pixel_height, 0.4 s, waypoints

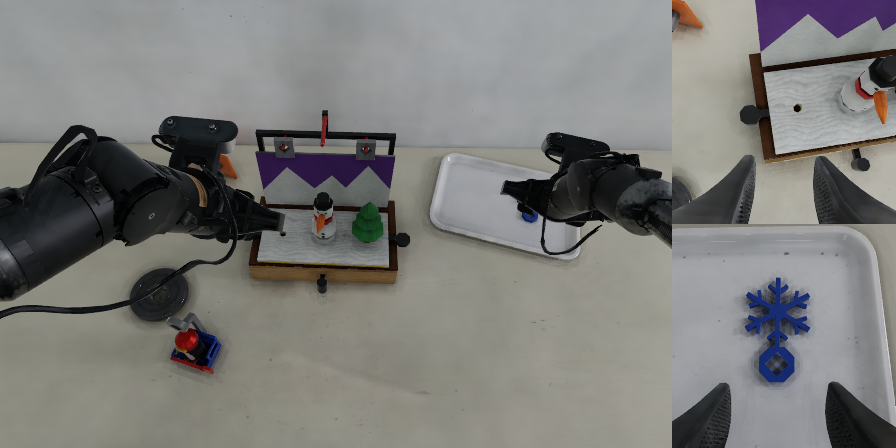R 352 559 434, 17 86 49, 94 0 -34, 51. L -128 421 316, 14 84 53, 97 -2 -23, 33. Camera 628, 0 81 58, 100 0 0

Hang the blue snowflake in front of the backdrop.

R542208060498503500501 L082252236514515498501
